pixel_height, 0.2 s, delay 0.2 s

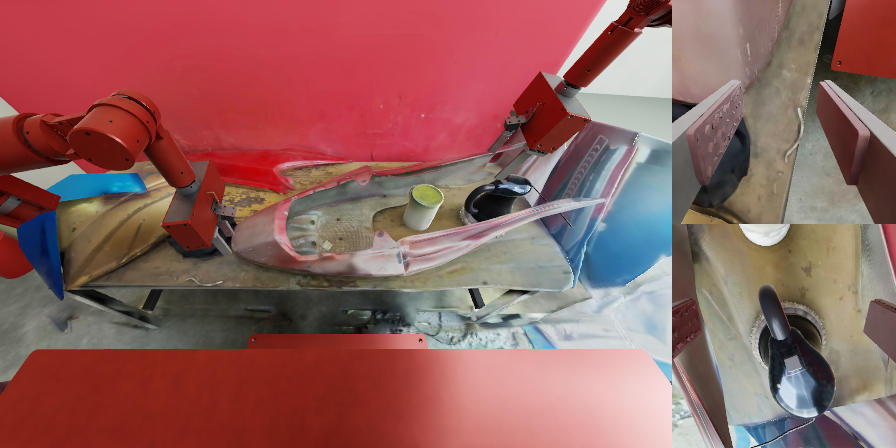R 402 358 472, -15 98 9, 20 -6 98, 94. L -257 446 294, 1 100 0, 13 0 -99, 42. Base. Camera 605, 0 79 61, 100 0 0

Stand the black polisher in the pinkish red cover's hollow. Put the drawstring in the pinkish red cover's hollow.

R529157252504460497500 L200261110498521503501 B500500500
